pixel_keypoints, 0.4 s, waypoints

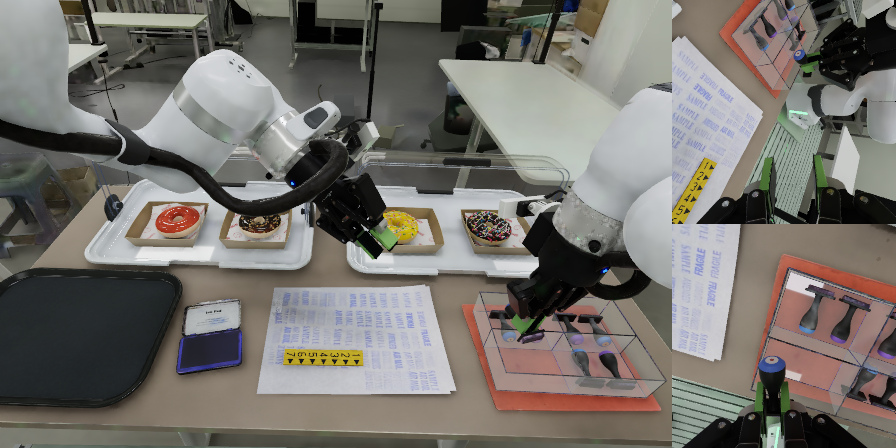R 277 143 560, -15 77 62, 95 -6 30, 14. L 64 29 548, 69 72 0, 42 -39 -82, 37. Camera 573, 3 -78 -63

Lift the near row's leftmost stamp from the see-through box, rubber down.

R676511420620595455628586457 L487440500556519496534541503
